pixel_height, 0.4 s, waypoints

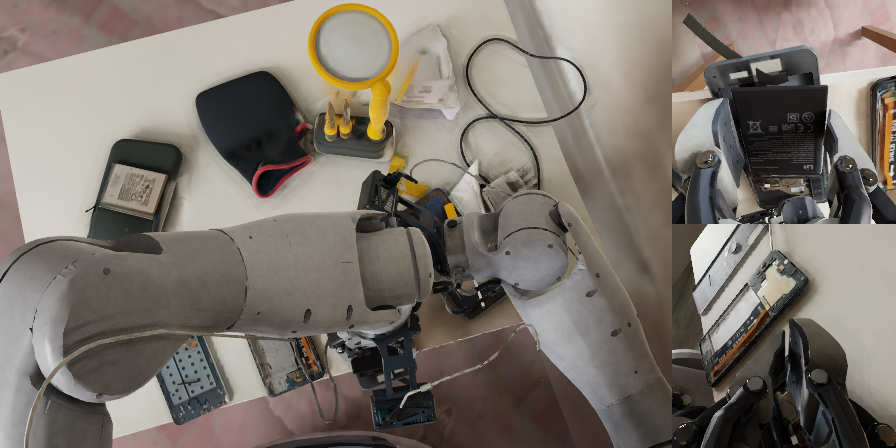R -6 1050 212, -94 34 -7, 16 59 79, 0. L 45 1062 115, 3 98 -21, -98 0 -18, 58. Camera 1084, 0 97 25, 100 0 0

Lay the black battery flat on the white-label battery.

R335275020498499496500 L376350054500500499487
